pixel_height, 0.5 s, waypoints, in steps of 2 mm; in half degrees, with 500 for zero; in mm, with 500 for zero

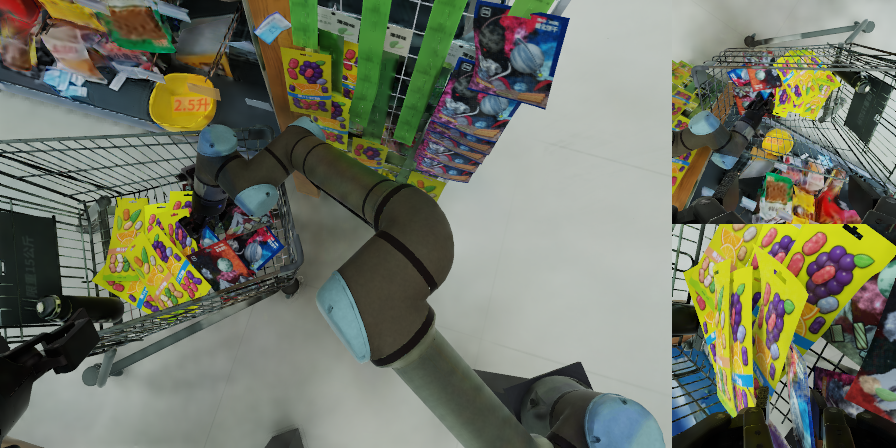R -322 1135 267, -30 87 -40, 68 49 54, 36. L -324 545 18, -14 87 47, -95 2 -31, 88. Camera 1717, 0 97 25, 100 0 0

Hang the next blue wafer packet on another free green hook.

R197239293501493494493 L045330586
